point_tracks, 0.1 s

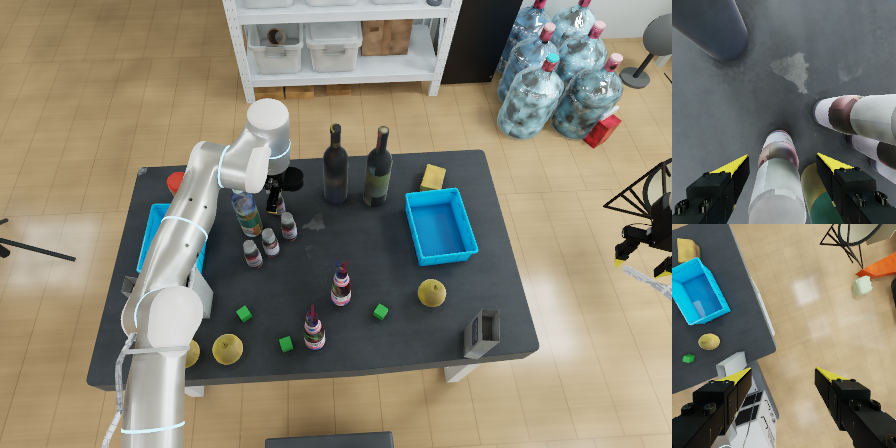R 602 85 872, 0 50 87, 95 26 -15, 69. L -186 -73 1343, -1 52 86, -12 85 -51, 70. Camera 1204, 0 -50 -87
0: (677.5, 238.1, 0.768)
1: (613.3, 260.3, 0.878)
2: (660.3, 272.6, 0.865)
10: (271.0, 176.8, 1.241)
11: (272.8, 212.6, 1.320)
12: (278.4, 188.8, 1.366)

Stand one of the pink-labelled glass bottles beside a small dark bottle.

0: (677.6, 238.0, 0.768)
1: (613.3, 260.2, 0.878)
2: (660.5, 272.5, 0.865)
10: (269.6, 164.9, 1.186)
11: (272.1, 202.5, 1.268)
12: (277.7, 177.7, 1.312)
